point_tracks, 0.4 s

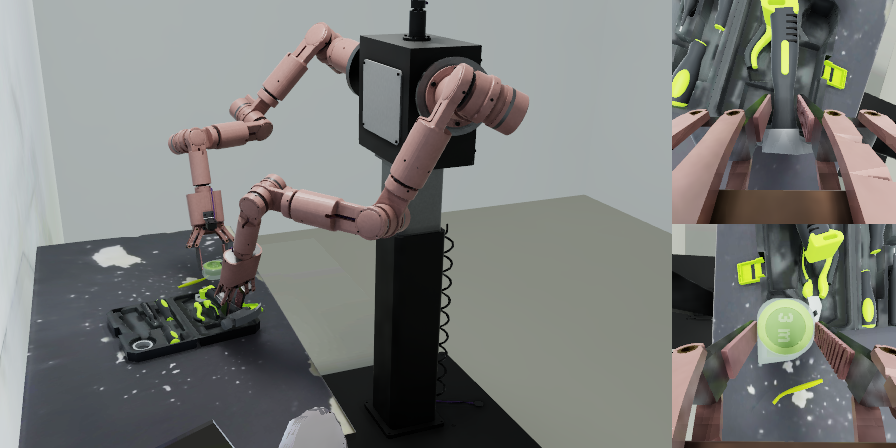R -314 106 1915, 14 99 1, -92 14 -37, 60. L -244 193 1749, -22 70 68, 75 -32 57, 30. Base. Camera 850, 0 -94 -34
0: (207.1, 218.9, 1.914)
1: (228.9, 262.8, 1.930)
2: (198.4, 267.7, 1.901)
10: (238.9, 273.1, 1.667)
11: (240.8, 302.3, 1.763)
12: (223.1, 310.5, 1.735)
base: (0.000, 0.000, 0.000)

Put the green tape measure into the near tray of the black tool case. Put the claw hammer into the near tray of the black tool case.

0: (208.6, 233.2, 1.895)
1: (223.4, 278.6, 1.905)
2: (208.2, 281.2, 1.889)
10: (239.0, 273.1, 1.667)
11: (235.7, 304.7, 1.755)
12: (228.5, 308.0, 1.743)
base: (0.000, 0.000, 0.001)
